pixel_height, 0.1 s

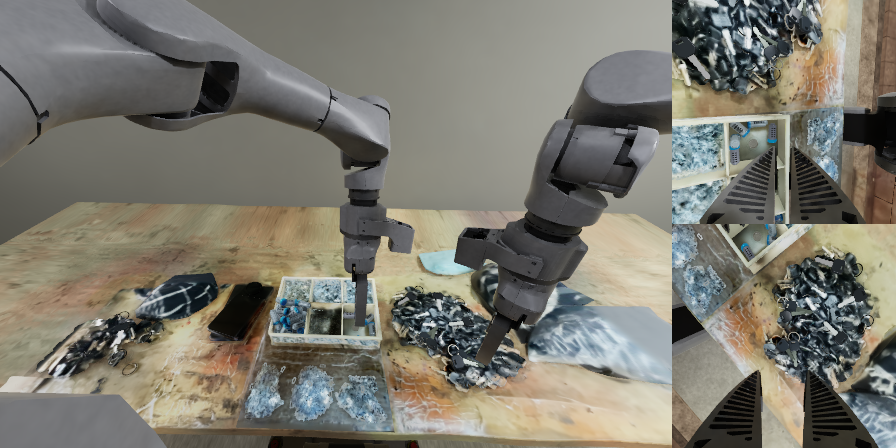R 268 432 285, 0 100 0, 63 0 77, 58. L 49 469 369, -1 94 -33, -4 -33 -94, 17. Base. Camera 552, 0 54 84, 100 0 0

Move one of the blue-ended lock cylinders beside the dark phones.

R489342119500500500501 L362317077500500500501
